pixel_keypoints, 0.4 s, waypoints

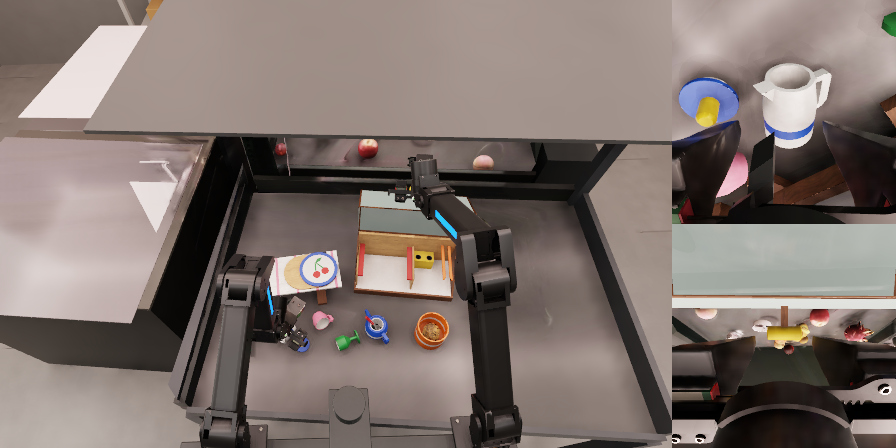R 231 -93 1106, 8 -17 98, -100 -7 7, 59. L -150 326 1206, 11 25 96, -85 -48 22, 67. Camera 1219, -2 -57 -82

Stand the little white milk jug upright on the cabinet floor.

R594468459599457466567455460 L444658520443648517463667519
